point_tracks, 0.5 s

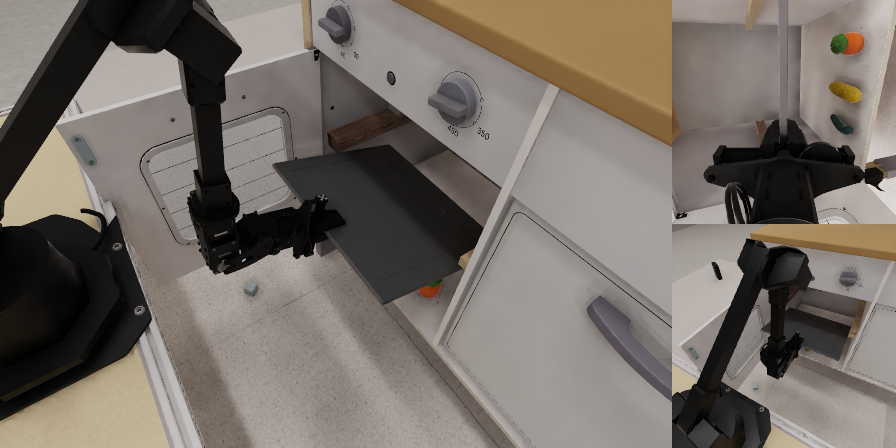R -1 -3 539, 81 -23 53, -22 72 65, 6. Camera 742, 0 -65 -76
0: (254.8, 244.2, 0.475)
1: (337.7, 214.5, 0.530)
2: (333.4, 228.4, 0.548)

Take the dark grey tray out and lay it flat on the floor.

0: (213.1, 228.3, 0.416)
1: (306.2, 213.7, 0.491)
2: (300.9, 225.9, 0.501)
